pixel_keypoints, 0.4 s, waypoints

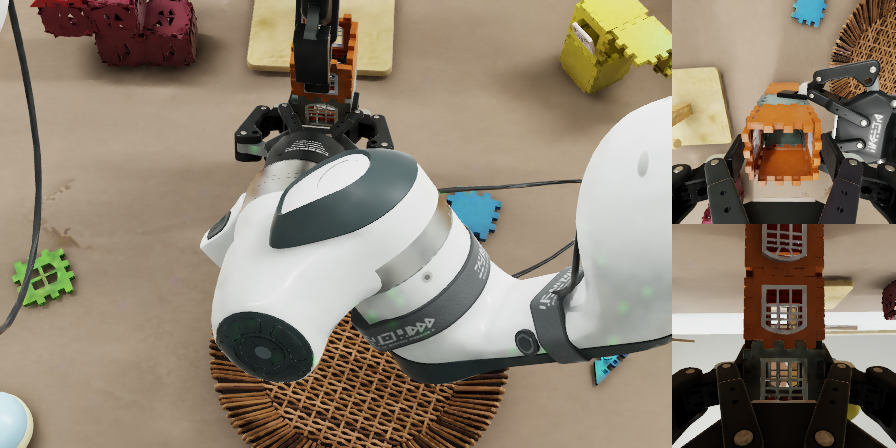R -11 -115 941, 10 -58 81, -99 -9 6, 54. L -13 -151 884, 0 50 87, -12 86 -50, 72. Camera 867, 0 -51 -86

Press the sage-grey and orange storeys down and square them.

R473421500507322501470318499 L486119502481312500494186503
